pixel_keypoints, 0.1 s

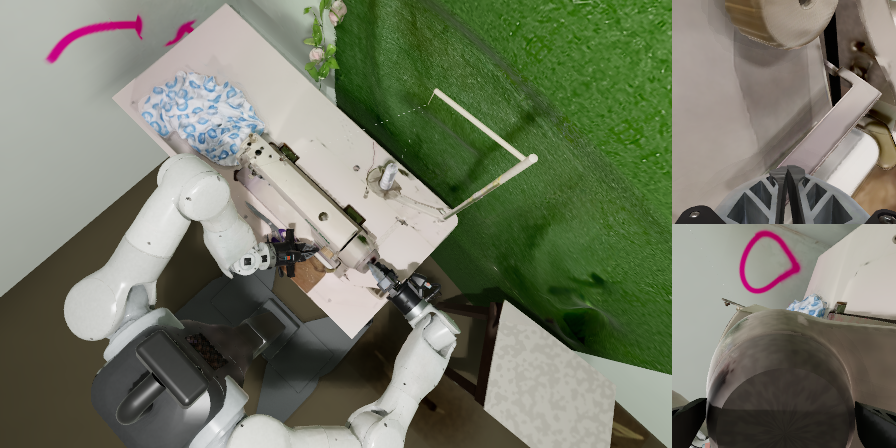R 105 121 967, -67 -72 18, 26 -1 97, 77. L -70 82 1082, 79 -4 62, 0 100 7, 0. Camera 1133, 1 -19 -98

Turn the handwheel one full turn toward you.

R566610500534566495539560504 L446543506478542506478534506
